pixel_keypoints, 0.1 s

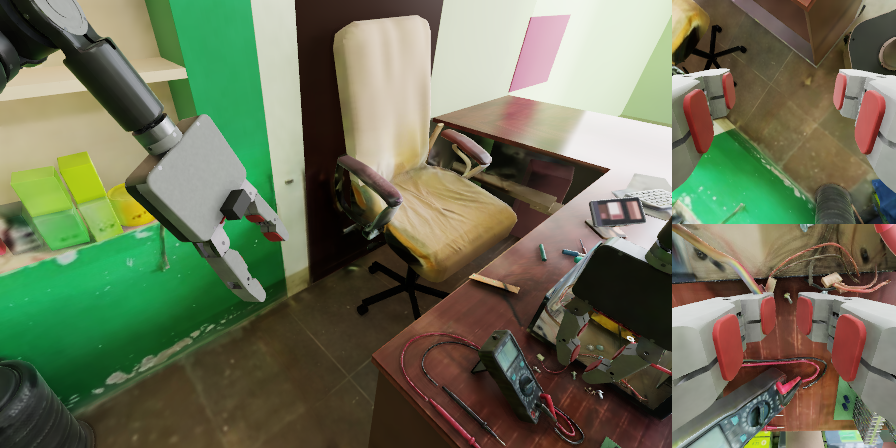R 459 269 605, -1 81 59, 55 50 -67, 28. L -123 73 575, 33 65 68, -24 76 -60, 106. Base. Camera 607, 0 -82 -58

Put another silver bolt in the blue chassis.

R774654503730700499754726505 L395495500418607500444519500 B500500500
